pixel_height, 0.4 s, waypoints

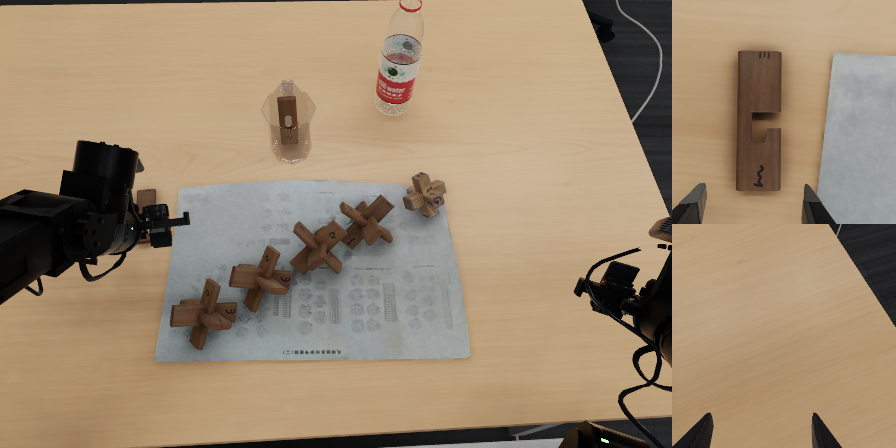R 373 562 224, 23 70 68, 95 0 -32, 45. L -260 659 335, -7 87 48, 99 0 15, 45. Camera 704, 3 88 47, 100 -3 0

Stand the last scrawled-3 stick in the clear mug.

R637283142500500500501 L143237013500501500501
